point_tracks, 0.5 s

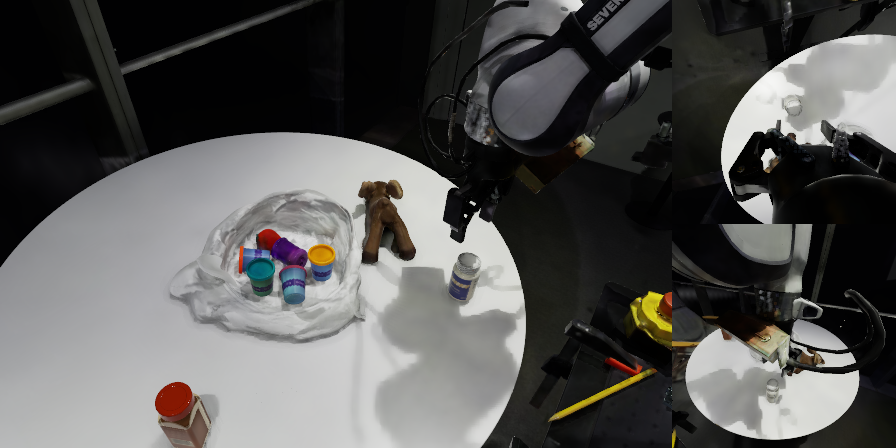R 218 6 687, 1 76 65, -75 43 -50, 73. Camera 608, 0 -76 -65
0: (488.5, 163.5, 0.609)
1: (488.6, 215.3, 0.710)
2: (454.0, 240.4, 0.663)

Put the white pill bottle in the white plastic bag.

0: (496.1, 177.7, 0.619)
1: (493.6, 226.3, 0.720)
2: (461.0, 252.0, 0.673)
